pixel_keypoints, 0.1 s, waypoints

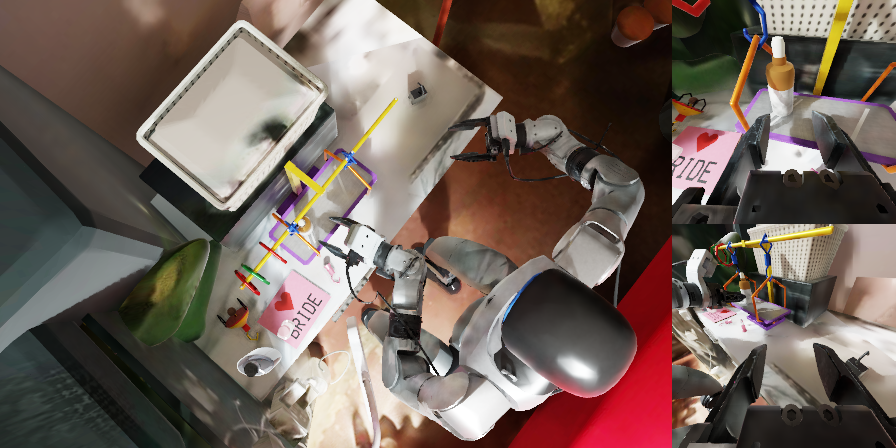R 231 -158 1075, -98 8 17, -6 -99 15, 50. L -14 15 1073, -87 -37 34, 43 -89 13, 42. Camera 1170, 0 -14 -99

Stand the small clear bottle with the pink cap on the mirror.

R681369500619407499616352500 L550549498503490498488532498
